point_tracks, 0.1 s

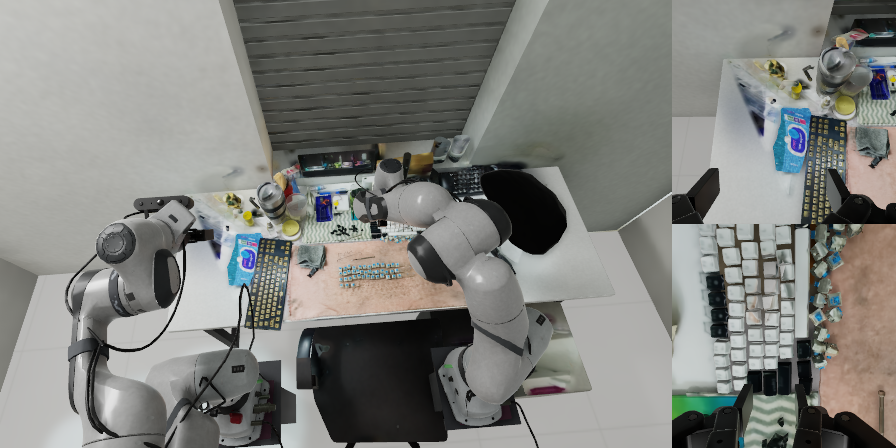R 171 -15 1420, 2 47 88, 2 88 -47, 38. L -385 31 971, -2 -1 100, 100 -6 2, 88. Camera 1320, -2 -47 -88
0: (383.1, 204.1, 1.314)
1: (379.5, 213.8, 1.433)
2: (380.7, 226.8, 1.406)
10: (171.8, 237.7, 0.851)
11: (211.5, 234.3, 0.972)
12: (170.6, 236.8, 0.970)

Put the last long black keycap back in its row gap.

0: (400.1, 198.2, 1.231)
1: (394.4, 204.2, 1.360)
2: (397.2, 227.8, 1.313)
